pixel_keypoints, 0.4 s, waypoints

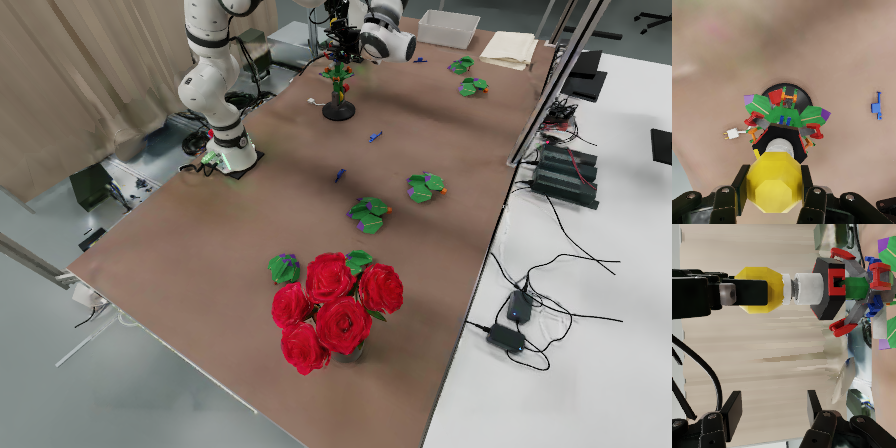R -27 -674 1129, -73 -40 55, 17 68 71, 59. L 1 -767 1184, 3 60 80, 57 65 -51, 44. Camera 866, -3 -60 -80

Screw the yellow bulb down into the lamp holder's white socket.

R517230500491205496495246503 L500149500501205508501202492
